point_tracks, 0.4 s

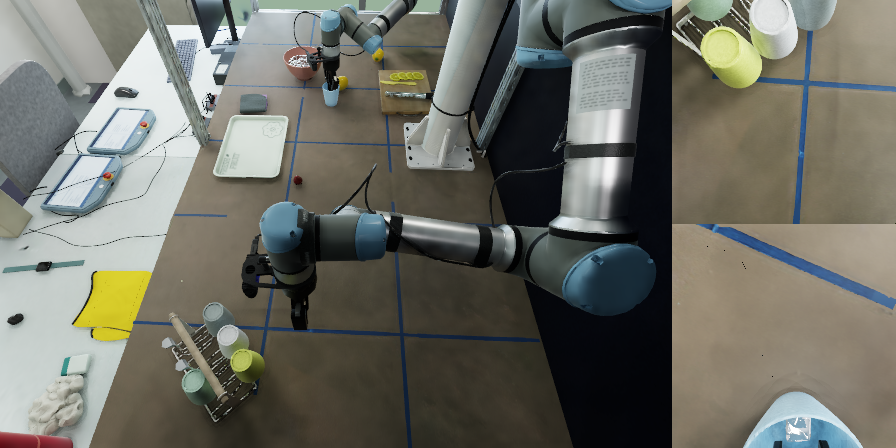R -21 -612 1568, 1 56 83, -36 -77 53, 28. L -73 180 774, 1 57 82, -2 -82 57, 88. Camera 1011, -1 -57 -82
0: (331.0, 65.4, 1.469)
1: (333.3, 93.2, 1.556)
2: (329.6, 87.3, 1.581)
10: (298.0, 280.6, 0.676)
11: (304.4, 281.7, 0.805)
12: (302.8, 327.3, 0.744)

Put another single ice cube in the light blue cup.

0: (323.6, 39.2, 1.439)
1: (326.7, 69.4, 1.523)
2: (322.4, 63.3, 1.551)
